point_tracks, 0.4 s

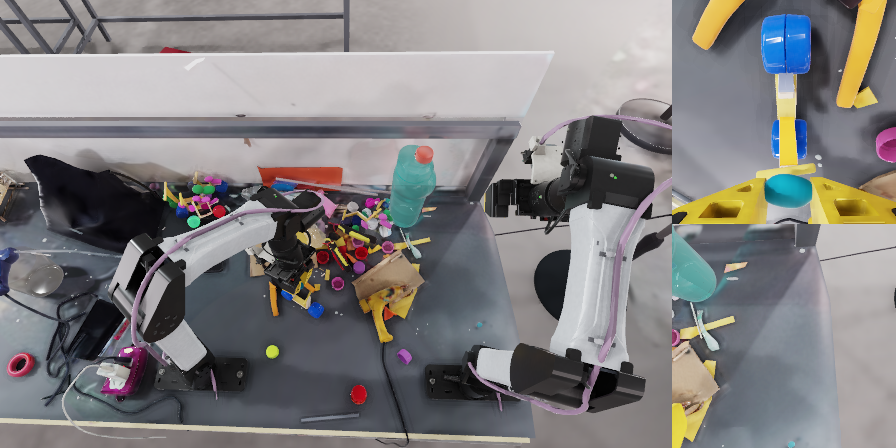R 346 -36 694, 2 4 100, 100 4 -2, 94. L -84 135 839, 14 70 70, 55 -64 53, 19. Camera 892, -2 -50 -87
0: (558.8, 197.2, 0.574)
1: (490.7, 203.6, 0.695)
2: (552.6, 205.7, 0.693)
10: (286.1, 249.2, 0.755)
11: (303.8, 277.8, 0.850)
12: (293.5, 290.2, 0.829)

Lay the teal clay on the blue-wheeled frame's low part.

0: (558.9, 197.2, 0.574)
1: (490.7, 203.5, 0.695)
2: (552.6, 205.6, 0.693)
10: (286.6, 252.3, 0.763)
11: (304.1, 280.5, 0.857)
12: (294.8, 292.0, 0.838)
